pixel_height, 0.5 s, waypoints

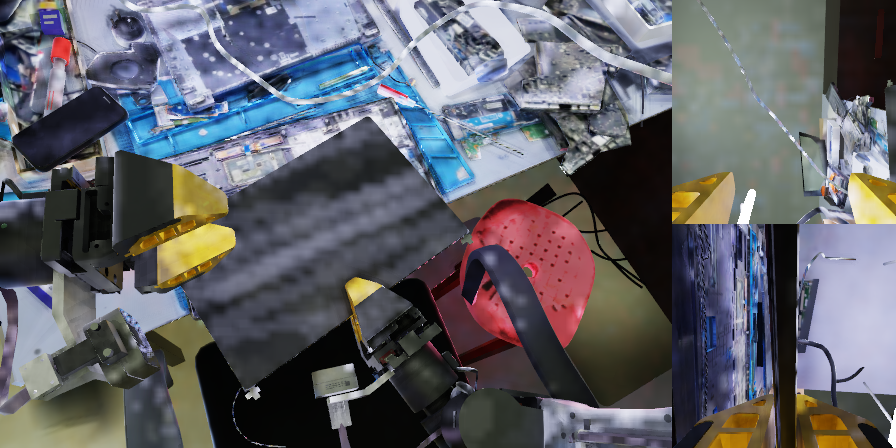R 72 497 127, -60 4 80, -6 -100 1, 8. L -54 310 124, 99 0 15, 0 100 -1, 56. Camera 591, 9 92 38, 99 -10 0

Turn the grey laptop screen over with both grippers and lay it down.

R342289046501532503492 L213225281500499500501
